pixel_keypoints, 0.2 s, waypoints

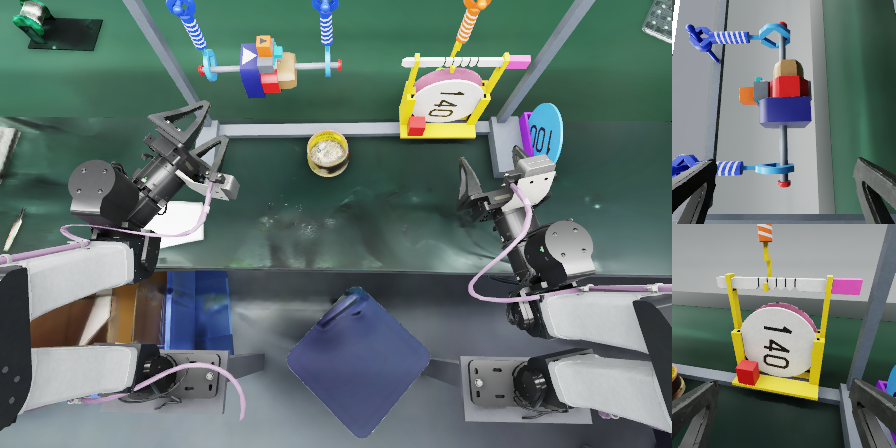R 246 -102 608, -22 -92 31, 97 -22 5, 83. L -192 -151 593, 60 -76 23, 1 30 95, 88. Camera 715, -2 -30 -95

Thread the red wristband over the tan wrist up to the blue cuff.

R682509502623415501687396503 L323440500388382504364323496
